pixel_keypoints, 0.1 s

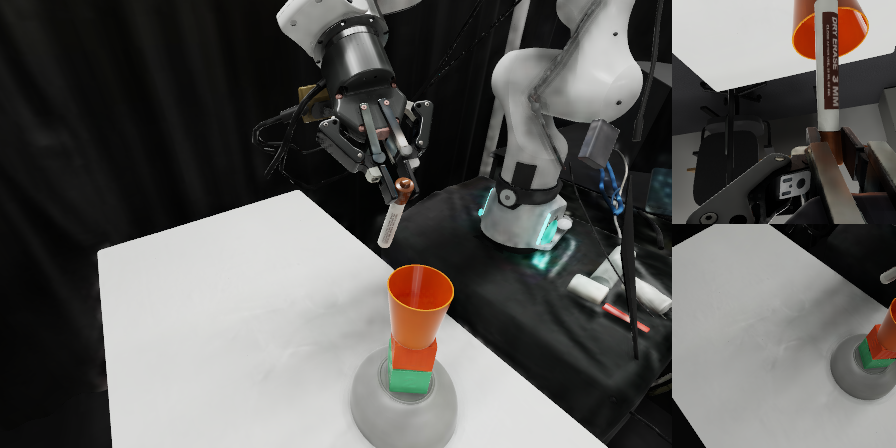R 66 -38 356, 30 93 -20, 94 -26 21, 18. Camera 554, -2 -83 -56

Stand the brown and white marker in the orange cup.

R540290460576437430594430425
